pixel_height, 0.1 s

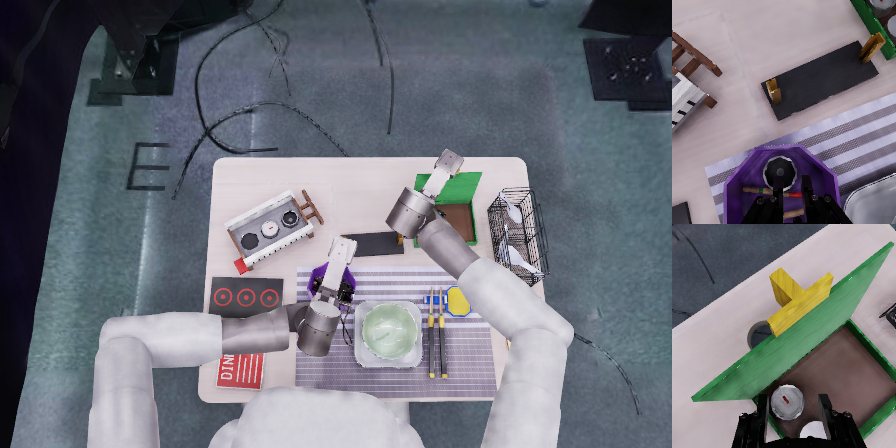R 230 1218 495, 29 87 41, 81 0 -59, 47. L 14 1215 313, 18 82 54, 95 0 -33, 16. Camera 1281, 1 94 35, 100 -1 0

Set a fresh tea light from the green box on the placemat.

R428208054500499500501 L338281066500500500501
